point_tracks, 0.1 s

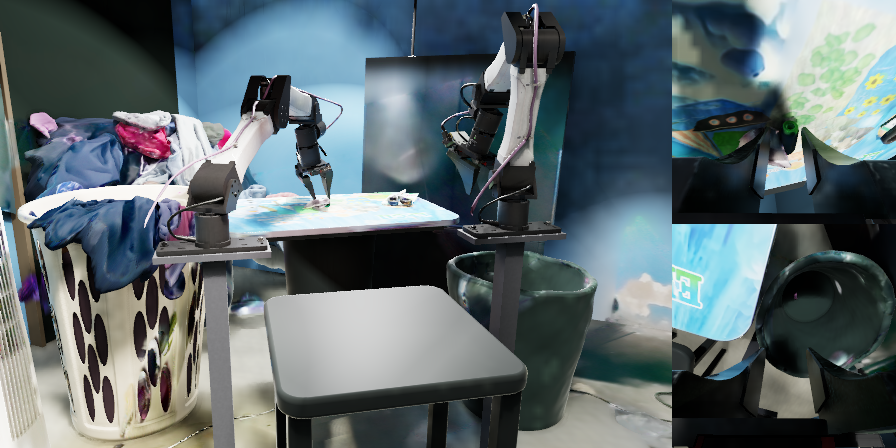R 360 -96 1302, -22 84 50, 81 -13 57, 48. L -43 -77 1413, 18 92 36, 95 -26 19, 35. Camera 286, 0 -97 -24
0: (491.8, 144.8, 1.242)
1: (465.8, 188.3, 1.283)
2: (483.0, 185.9, 1.322)
10: (312.4, 155.6, 1.370)
11: (330.2, 194.2, 1.418)
12: (311.5, 199.2, 1.407)

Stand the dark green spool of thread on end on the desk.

0: (491.7, 144.8, 1.242)
1: (465.8, 188.3, 1.283)
2: (483.0, 185.9, 1.322)
10: (313.4, 159.0, 1.371)
11: (331.3, 197.4, 1.419)
12: (312.5, 202.5, 1.408)
